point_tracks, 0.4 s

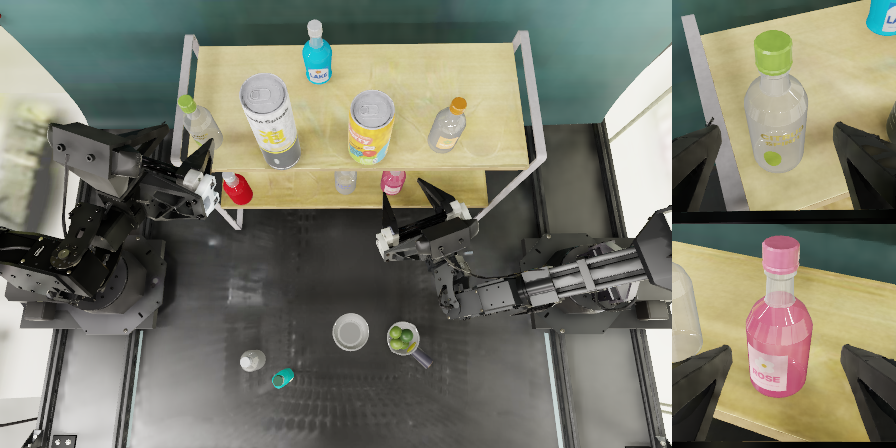R 118 -53 712, -33 -85 40, 94 -34 5, 60. L -193 -111 537, 31 -77 56, 95 31 -10, 59. Camera 894, -2 -27 -96
0: (435.2, 255.1, 0.664)
1: (383.0, 200.9, 0.710)
2: (426.9, 184.9, 0.714)
10: (130.7, 207.1, 0.470)
11: (213.7, 146.5, 0.533)
12: (157.7, 128.9, 0.541)

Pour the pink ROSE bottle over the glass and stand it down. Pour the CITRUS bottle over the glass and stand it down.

0: (427.7, 243.8, 0.674)
1: (376.1, 191.4, 0.719)
2: (419.8, 175.3, 0.724)
10: (142.6, 195.2, 0.487)
11: (221.7, 138.5, 0.551)
12: (166.9, 121.1, 0.559)
